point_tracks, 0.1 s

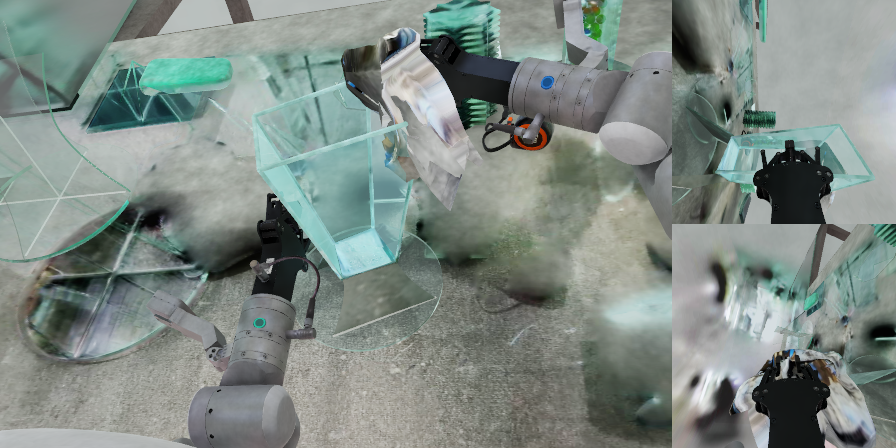R 84 -182 665, -76 -32 57, 41 45 80, 26. L -53 -16 707, 13 -77 62, -34 -63 -70, 0. Camera 704, -20 -68 -71
0: (507.2, 83.4, 0.597)
1: (403.3, 50.1, 0.647)
2: (415.7, 77.3, 0.684)
10: (272.0, 295.1, 0.632)
11: (288.6, 205.7, 0.700)
12: (295.1, 216.3, 0.714)

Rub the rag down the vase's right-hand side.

0: (499.9, 93.5, 0.600)
1: (399.5, 68.9, 0.659)
2: (404.9, 80.3, 0.675)
10: (273.8, 295.2, 0.630)
11: (291.5, 205.4, 0.697)
12: (298.0, 216.0, 0.712)
